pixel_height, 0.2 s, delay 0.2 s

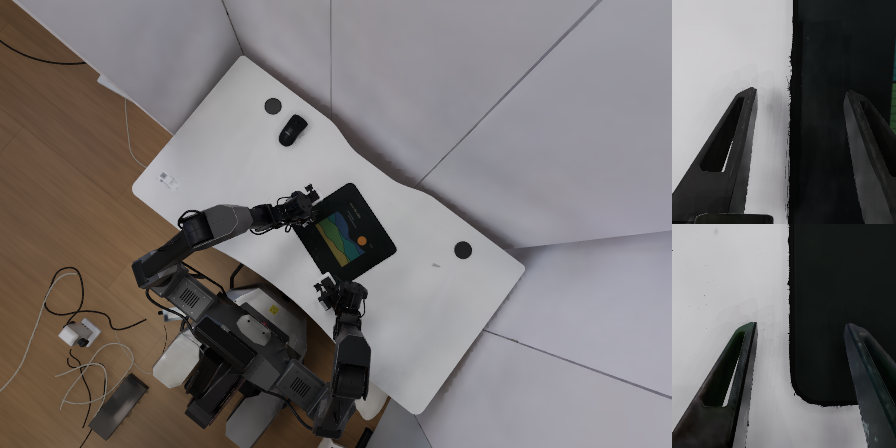R -19 1335 -51, -32 79 52, 85 0 53, 44. L -70 1333 198, 50 81 32, 54 0 -84, 43. Camera 1369, 0 99 10, 100 0 0

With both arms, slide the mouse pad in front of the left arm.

R329281019500500500499 L314205024500500499499
